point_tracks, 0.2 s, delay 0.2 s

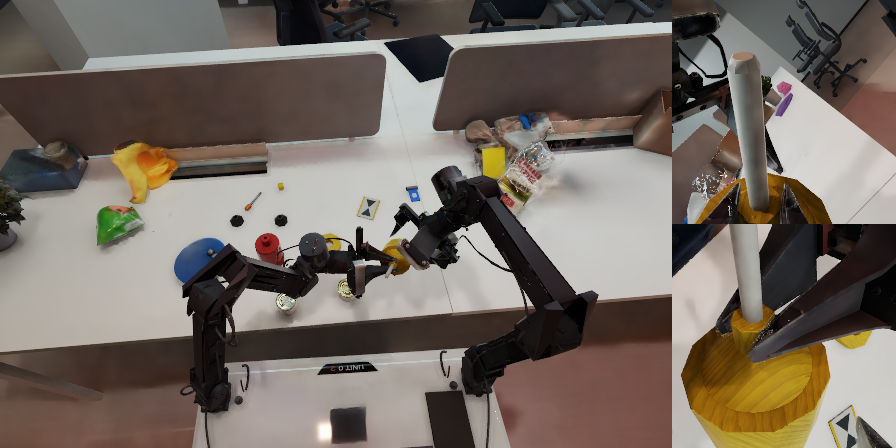R 168 55 823, -47 48 74, -69 -72 3, 87. L 130 93 810, 99 3 -13, 1 96 28, 18. Camera 913, -2 -57 -82
0: (443.3, 223.0, 0.734)
1: (423.4, 264.1, 0.821)
2: (391.7, 231.0, 0.824)
10: (340.7, 262.1, 0.826)
11: (391.9, 271.7, 0.815)
12: (392.4, 256.5, 0.804)

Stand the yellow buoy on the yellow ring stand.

0: (437.8, 228.4, 0.750)
1: (418.9, 268.7, 0.836)
2: (387.8, 235.7, 0.840)
10: (340.6, 261.8, 0.825)
11: (391.9, 267.8, 0.812)
12: (392.2, 259.7, 0.807)
